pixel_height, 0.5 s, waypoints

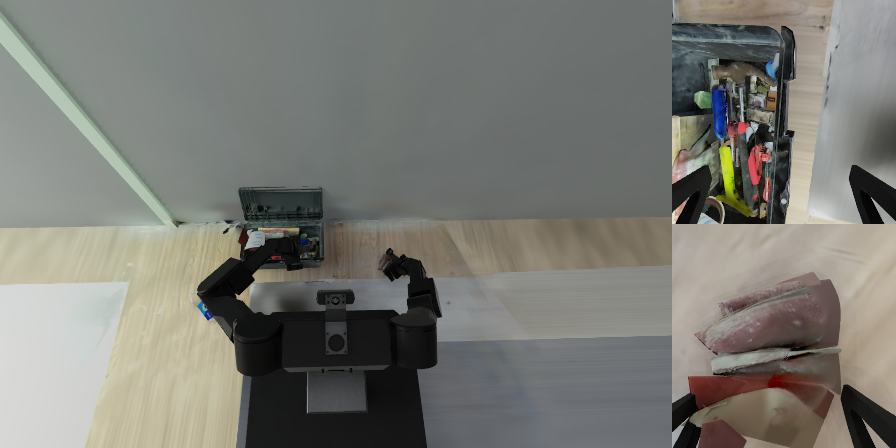R 306 1554 603, -27 91 31, 76 0 65, 92. L -147 1350 578, 19 96 20, 12 18 -98, 99. Camera 1571, 1 88 48, 100 -2 0

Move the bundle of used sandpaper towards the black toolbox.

R391268017501499500480 L298256221500500500501
